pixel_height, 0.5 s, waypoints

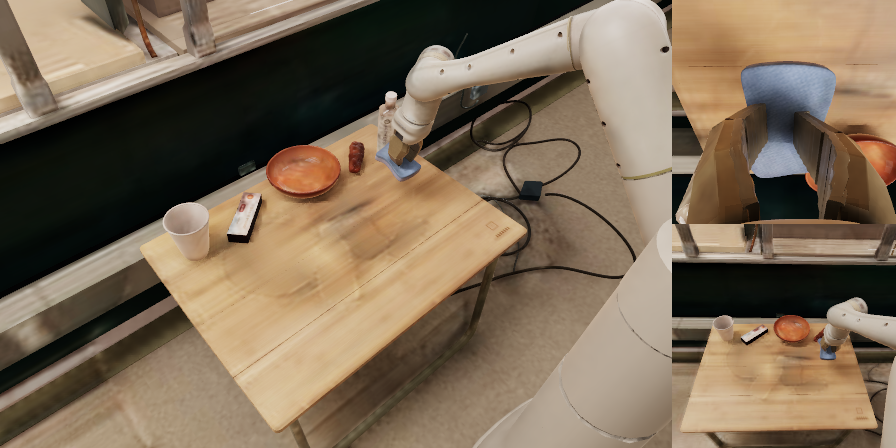R 166 808 984, -13 98 16, -77 0 -64, 64. Camera 952, 0 73 69, 100 0 0

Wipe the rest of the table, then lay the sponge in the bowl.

R343146156508499507461
